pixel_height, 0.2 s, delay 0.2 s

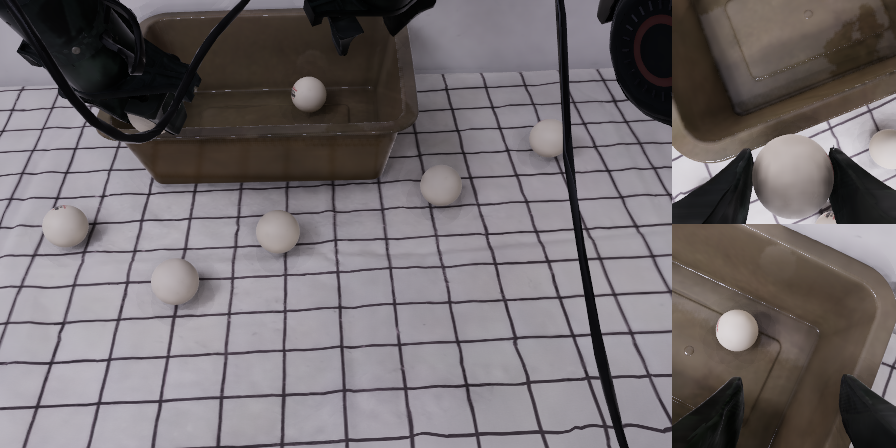R 20 321 568, -16 87 47, 90 -7 43, 50. L -164 310 428, 16 91 39, 93 0 -38, 39. Camera 443, -2 73 69, 100 3 0

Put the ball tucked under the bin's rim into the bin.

R446046115485524500505 L188072128503499499495
